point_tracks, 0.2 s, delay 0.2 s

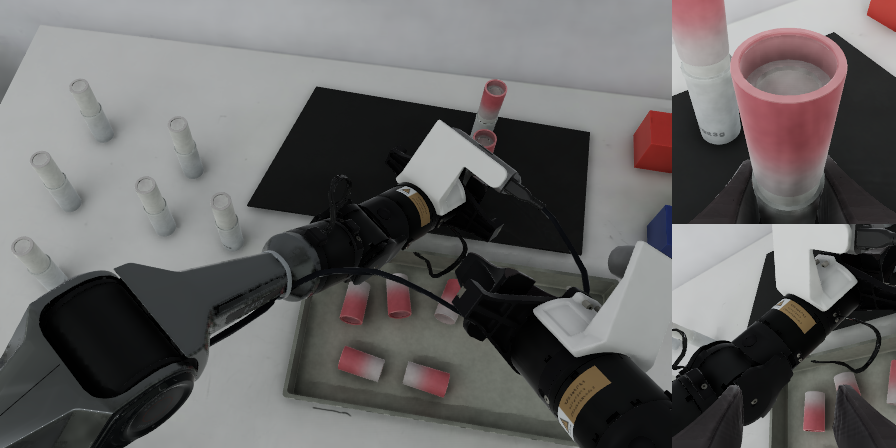R 119 45 507, -28 -44 85, 80 39 46, 38. L 158 -56 756, 65 -33 68, 70 60 -38, 23. Camera 681, 0 -47 -88
0: (585.9, 384.8, 0.405)
1: (465.1, 269.4, 0.494)
2: (516.9, 295.6, 0.521)
10: (413.8, 208.7, 0.675)
11: (489.1, 186.2, 0.748)
12: (459.5, 164.5, 0.764)

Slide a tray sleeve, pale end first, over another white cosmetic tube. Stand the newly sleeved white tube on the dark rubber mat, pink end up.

0: (556.5, 351.9, 0.417)
1: (464.3, 276.7, 0.528)
2: (488.1, 341.6, 0.538)
10: (416.3, 208.8, 0.675)
11: (488.3, 181.9, 0.749)
12: (467.7, 165.2, 0.759)
